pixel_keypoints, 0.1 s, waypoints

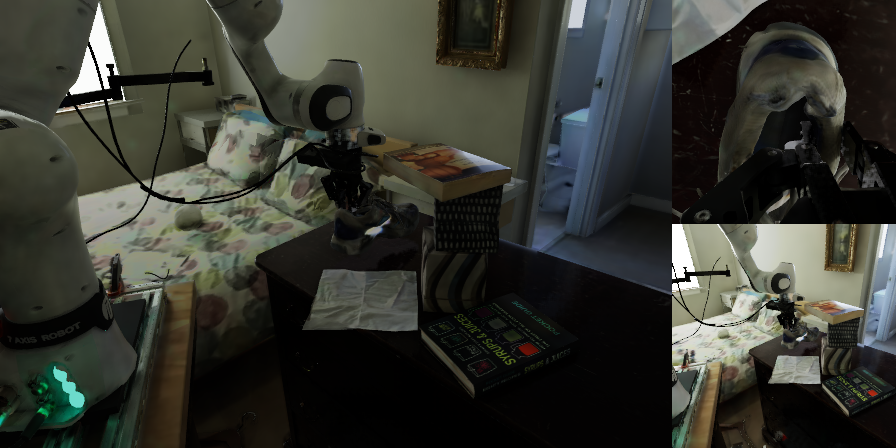R 27 -24 1022, 4 90 44, -81 -23 54, 25. Camera 525, -6 -90 -44

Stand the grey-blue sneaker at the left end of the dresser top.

R509425508515496514508494500
